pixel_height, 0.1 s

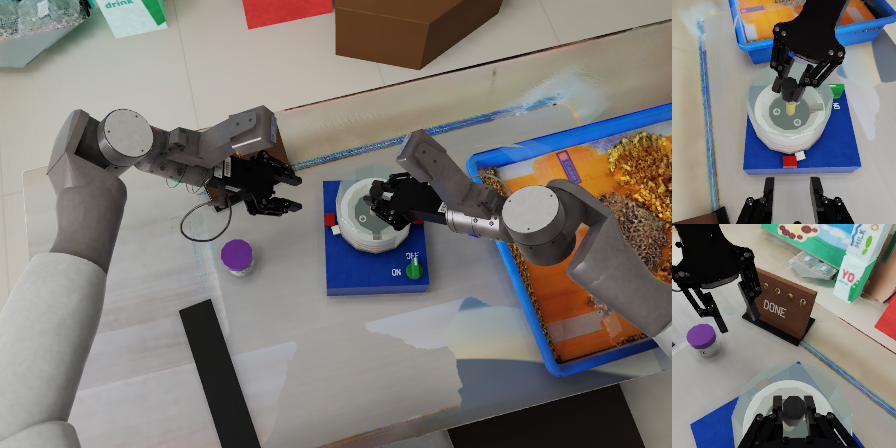R 58 833 369, -72 57 40, 49 0 87, 20. L -63 821 365, 77 64 1, 2 0 -100, 33. Camera 985, 0 93 36, 100 0 0

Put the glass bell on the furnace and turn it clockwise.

R376197148499514500480 L292193164500500500501
